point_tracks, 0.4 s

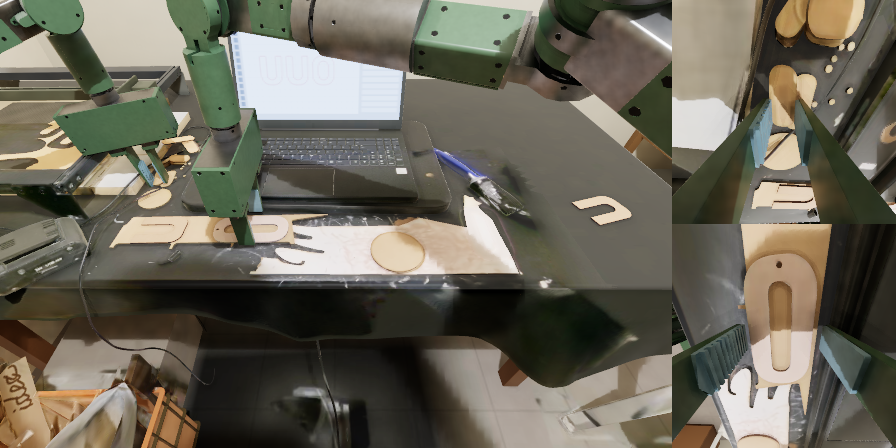R -136 -5 508, 1 71 70, 1 -70 71, 68. L -344 -91 612, 11 69 72, 97 -24 8, 21. Base. Head -3 44. Camera 377, -1 -71 -70
0: (232.9, 155.5, 0.424)
1: (244.6, 241.2, 0.477)
2: (255.5, 202.6, 0.539)
10: (119.1, 118.6, 0.526)
11: (167.1, 174.1, 0.614)
12: (145.5, 178.9, 0.611)
base: (0.000, 0.000, 0.000)
head: (-0.052, 0.767)

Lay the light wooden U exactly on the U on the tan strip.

0: (248.1, 129.1, 0.399)
1: (260.0, 222.2, 0.453)
2: (267.7, 184.4, 0.515)
10: (111.4, 93.0, 0.489)
11: (160.3, 158.0, 0.574)
12: (141.7, 160.6, 0.573)
base: (0.000, 0.000, -0.001)
